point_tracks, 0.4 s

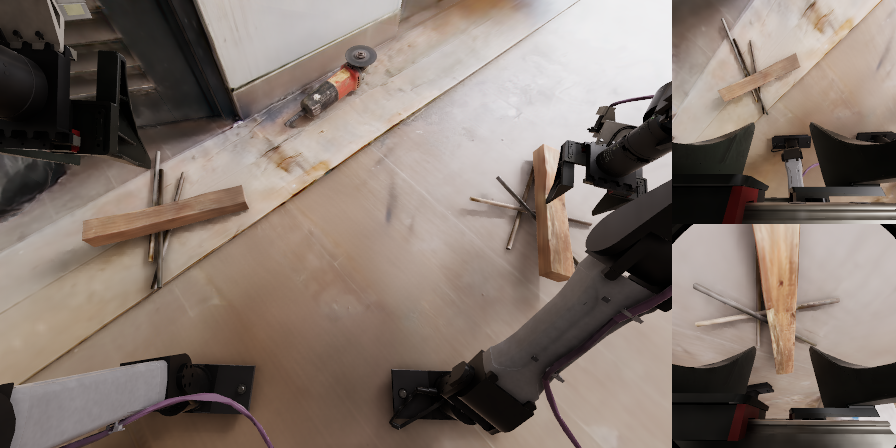R 497 -46 555, 6 35 94, 94 28 -16, 87. L -280 -85 323, 3 -3 100, 100 6 -2, 87. Camera 578, 1 -43 -90
0: (629.8, 171.3, 0.443)
1: (546.1, 195.0, 0.564)
2: (602.0, 208.8, 0.546)
10: (-34.1, 117.0, 0.203)
11: (149.1, 156.5, 0.321)
12: (63.0, 152.1, 0.324)

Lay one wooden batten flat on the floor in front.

0: (623.0, 166.1, 0.460)
1: (543.7, 183.9, 0.585)
2: (597.0, 196.5, 0.569)
